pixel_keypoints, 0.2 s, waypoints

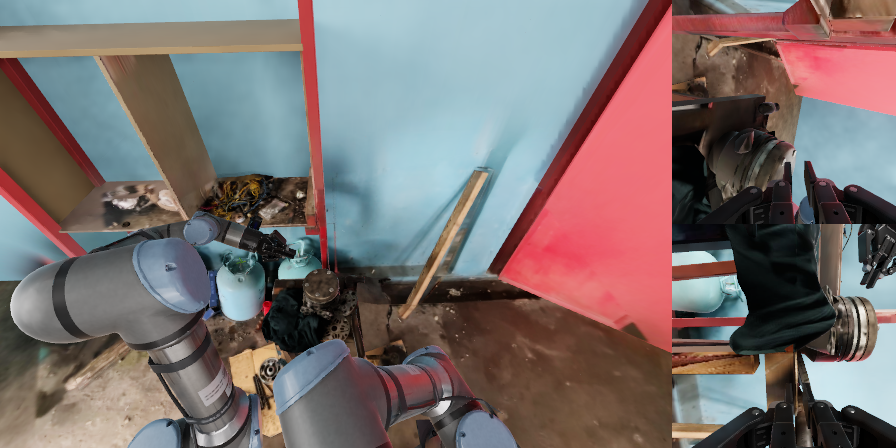R -7 402 889, 4 -70 71, -1 -71 -71, 13. L -152 101 934, 91 34 23, 41 -75 -51, 16. Camera 917, -2 -70 -71

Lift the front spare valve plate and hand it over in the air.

R496741512498681504498678515 L422527500458537497453551503
